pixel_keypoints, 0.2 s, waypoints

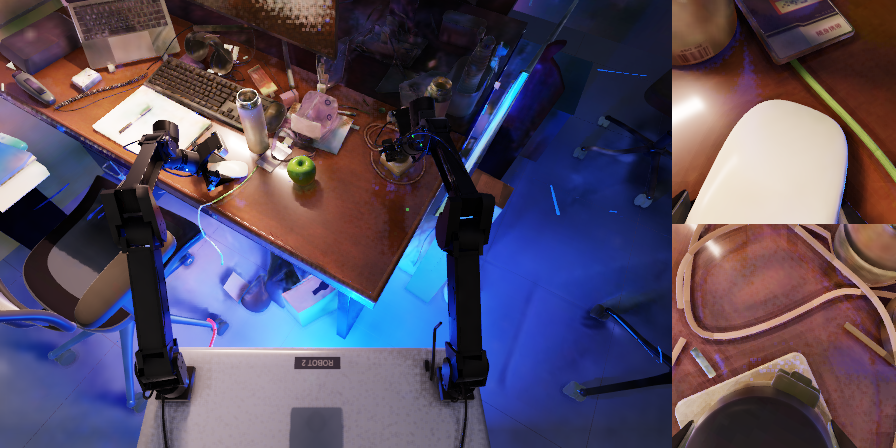R 182 -211 1074, -17 -2 98, 95 -25 16, 63. L -315 -155 1078, 64 7 76, 42 80 -43, 69. Camera 872, 2 -50 -87

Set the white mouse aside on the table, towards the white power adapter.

R578380504546398502579386506 L351410501394436503388411495
